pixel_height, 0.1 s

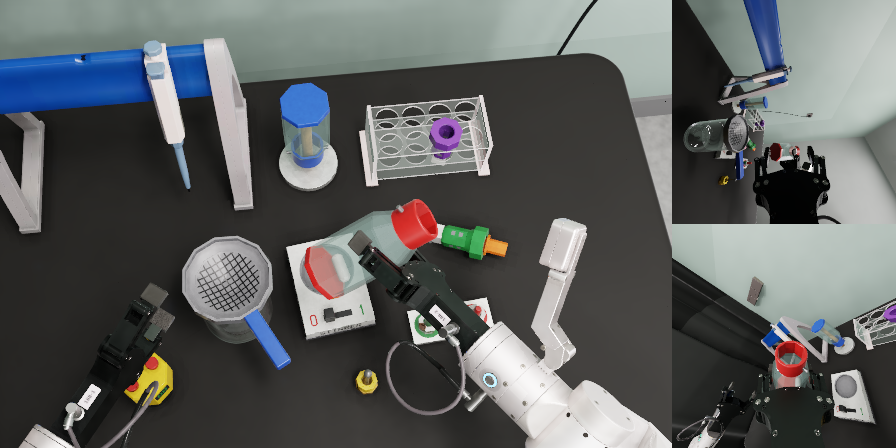R 43 759 303, -67 4 74, 47 80 38, 58. L -169 738 227, 49 5 87, 10 -99 0, 70. Camera 1007, 0 92 39, 100 0 0

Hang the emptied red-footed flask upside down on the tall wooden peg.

R358243258486512526487 L165313266500498498501
